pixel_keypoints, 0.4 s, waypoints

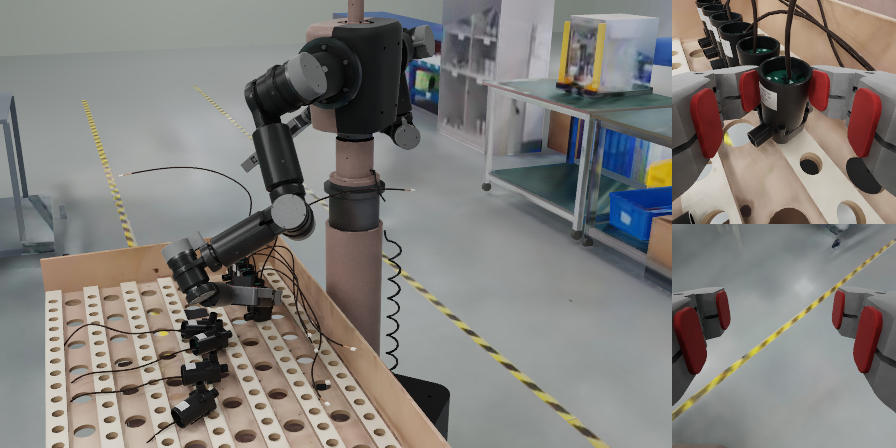R -281 -212 2629, -70 51 50, 38 -32 87, 106. L -185 180 1908, 19 10 98, 98 9 -20, 42. Base. Camera 896, 0 -94 -34

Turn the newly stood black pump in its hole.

R442379500410415500427401500 L413608500443610499410605501 B500500500
